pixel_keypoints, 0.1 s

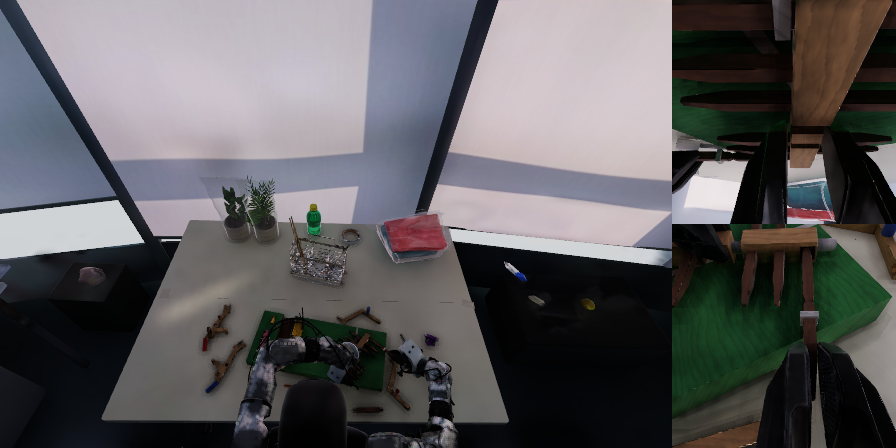R 179 420 1027, -69 -6 72, 62 -56 55, 6. L 61 411 1027, 29 31 91, -79 -46 41, 18. Camera 1073, 3 -69 -73

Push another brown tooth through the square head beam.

R585713503551695506554689501 L509694501516688497521694504
